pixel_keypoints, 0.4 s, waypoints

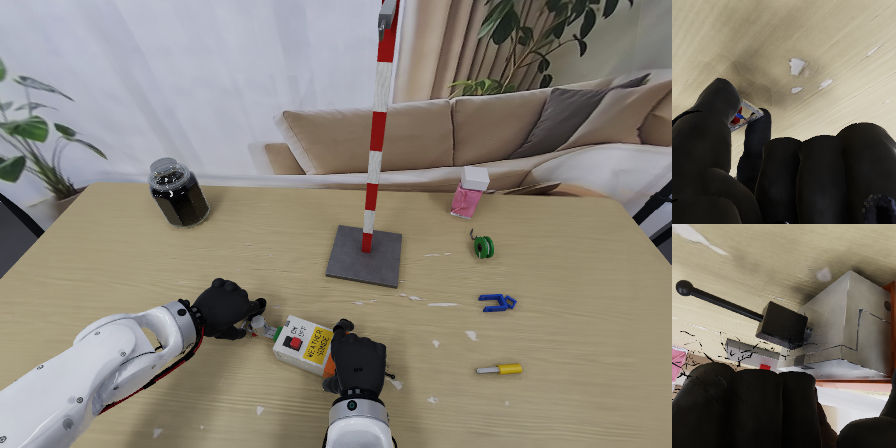R 29 251 572, -32 30 90, -39 82 -42, 76, tips -17 -87 213, -3 -195 208, -4 -128 129, 4 -129 100, 23 -132 101. L -181 207 627, 30 73 62, 36 -68 64, 19, tips -11 146 193, -1 165 183, -21 139 96, -6 135 87, 10 128 81. Camera 621, -1 -68 -74

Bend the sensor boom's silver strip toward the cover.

R541709504518678489507722518t499500500i499499500 L395597451415638469410650488t500500500i500500500
